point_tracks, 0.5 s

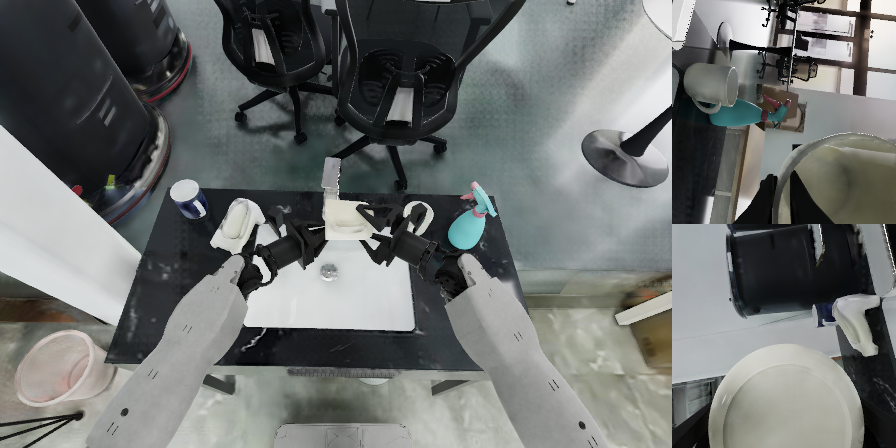R 52 -4 691, -82 -45 36, -2 65 76, 80. L -13 8 725, 82 -43 38, 2 -64 -77, 10. Base. Head 0 58. Camera 814, 2 -53 -85
0: (413.1, 249.5, 0.648)
1: (363.1, 205.5, 0.653)
2: (359.3, 236.9, 0.729)
10: (281.7, 253.1, 0.680)
11: (330.2, 223.4, 0.714)
12: (330.2, 232.1, 0.737)
base: (0.000, 0.000, 0.000)
head: (0.000, 1.019)

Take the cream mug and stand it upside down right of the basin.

0: (412.5, 249.9, 0.650)
1: (361.7, 213.3, 0.672)
2: (359.8, 232.0, 0.717)
10: (281.9, 252.6, 0.678)
11: (330.8, 218.9, 0.701)
12: (330.5, 235.7, 0.745)
